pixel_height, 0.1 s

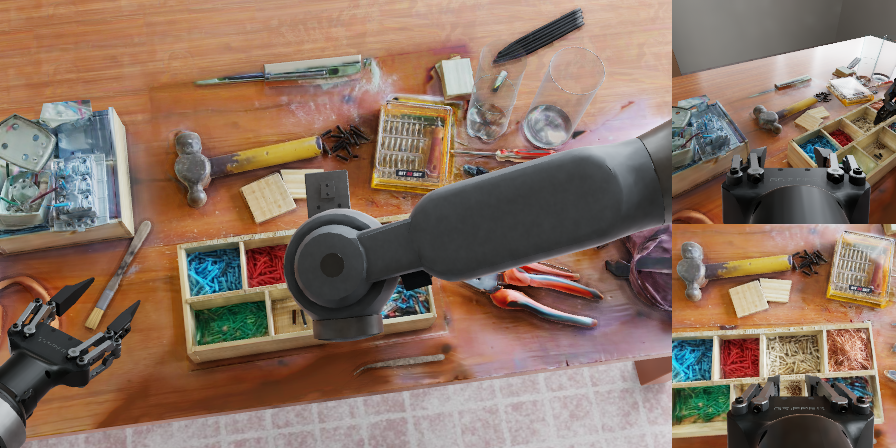R -5 901 282, -2 96 28, 100 -1 9, 30. L -244 835 236, 38 53 76, 90 -3 -43, 58. Camera 986, 0 93 36, 100 0 0

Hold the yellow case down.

R360239087508513500539 L149260142502519498475
